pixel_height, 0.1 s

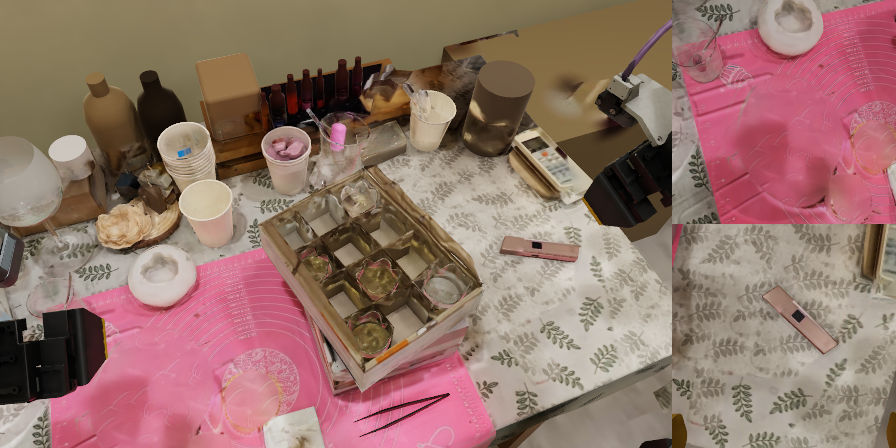R 313 474 387, -24 91 34, 81 0 58, 78. L -267 462 199, 8 83 55, 99 -13 5, 93. Camera 693, 0 82 58, 100 0 0

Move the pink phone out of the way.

R607191194503478502494 L070324227518521497500
